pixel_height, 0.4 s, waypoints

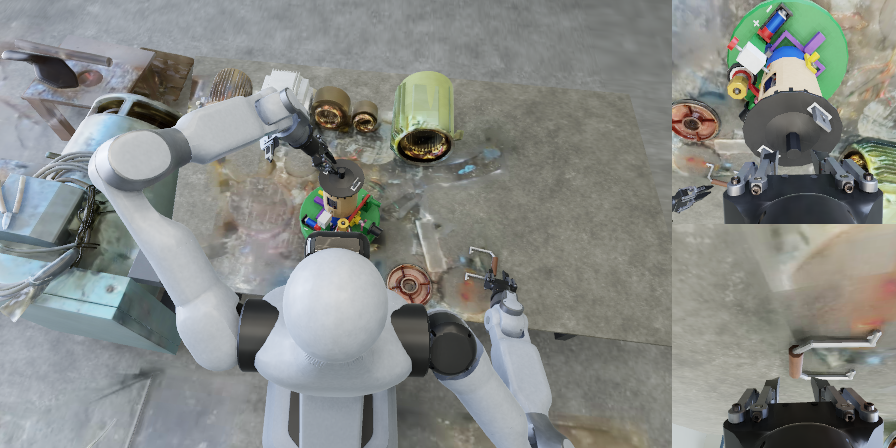R 538 1243 482, 27 63 73, -96 7 29, 36. L 9 961 686, 49 87 10, -19 0 98, 37. Camera 1291, 1 89 46, 100 -1 0

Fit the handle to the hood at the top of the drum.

R495267016493499504499 L335167330500500500501
